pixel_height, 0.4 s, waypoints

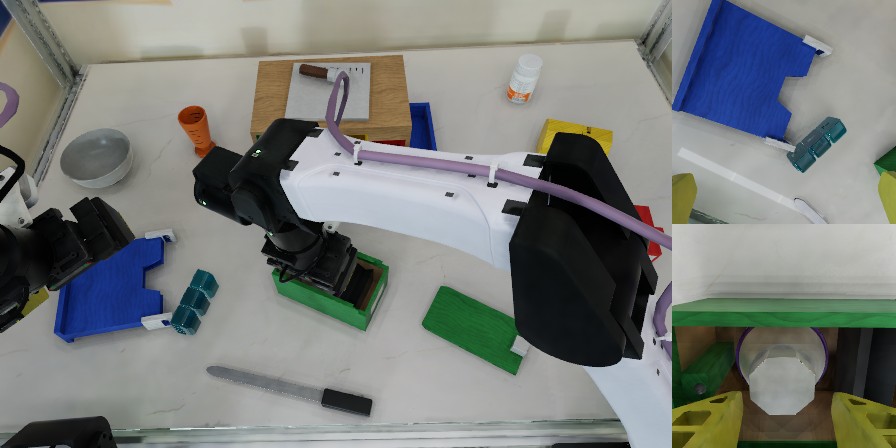R -51 555 286, 9 98 15, 90 -2 -43, 43. L -303 439 237, -3 91 42, 82 -22 53, 92. Camera 619, -4 84 54, 100 5 0

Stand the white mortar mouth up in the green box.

R317267069502500502501 L079266180500500500501
